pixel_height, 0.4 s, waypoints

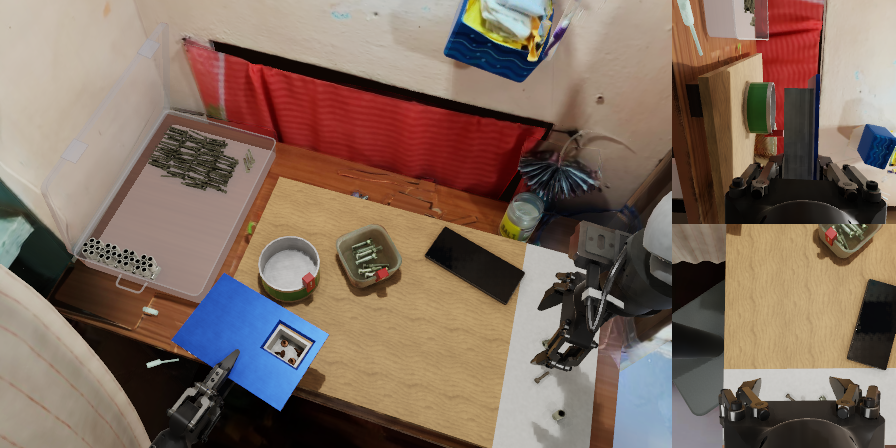R 270 713 248, -16 99 4, 29 1 96, 79. L -141 768 228, 53 0 85, 0 -100 0, 34. Camera 896, 0 86 51, 100 0 0

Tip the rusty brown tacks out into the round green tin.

R539334183500500500501 L246341149517510512466
